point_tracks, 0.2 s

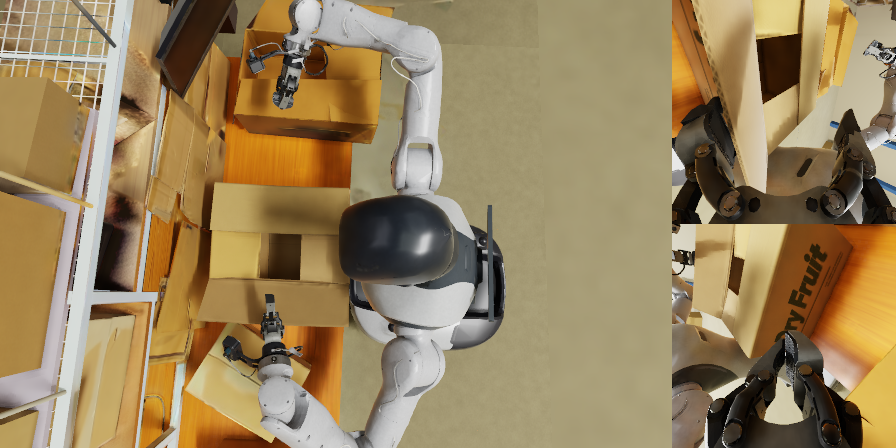R -153 -332 1186, -30 87 40, -31 -49 82, 0. L -168 218 1085, -17 -69 70, 2 -72 -70, 99. Camera 1485, 0 -17 -99
0: (293.2, 63.2, 1.138)
1: (282.7, 107.4, 1.178)
2: (281.3, 105.6, 1.194)
10: (274.0, 350.1, 1.001)
11: (268.9, 294.5, 1.044)
12: (272.7, 321.1, 1.127)

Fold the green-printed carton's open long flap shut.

0: (293.2, 63.3, 1.138)
1: (282.8, 107.4, 1.178)
2: (281.3, 105.6, 1.194)
10: (272.2, 339.5, 0.972)
11: (267.2, 280.0, 1.011)
12: (270.9, 314.4, 1.106)
